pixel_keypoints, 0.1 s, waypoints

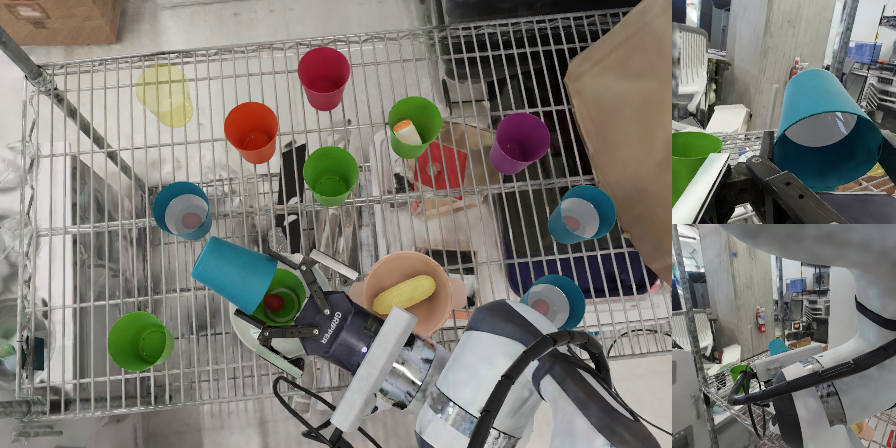R -94 69 715, -87 -49 5, 49 -87 4, 75. Camera 855, 0 -26 -97

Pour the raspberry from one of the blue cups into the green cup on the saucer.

R509663495409617497432557494
